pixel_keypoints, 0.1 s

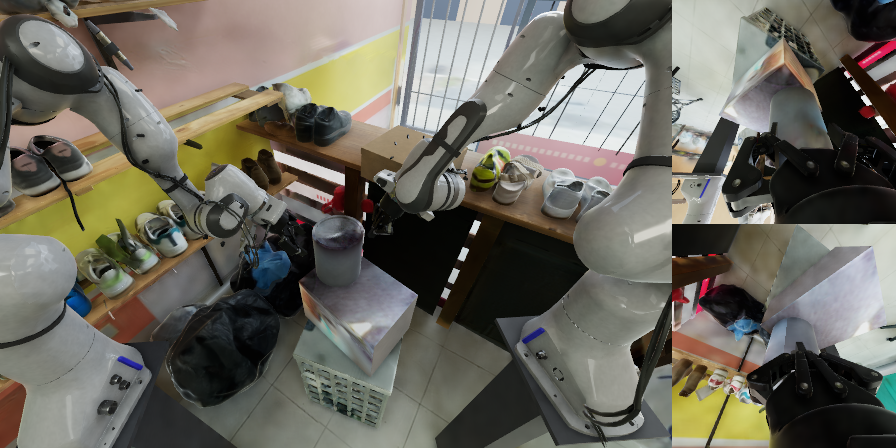R 117 32 916, -38 67 64, 12 72 -68, 0. L -101 63 909, 56 56 61, -13 -67 73, 88. Camera 624, -2 -73 -69

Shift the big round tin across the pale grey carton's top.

R552478511533510514535521507 L446500511470511514472552509
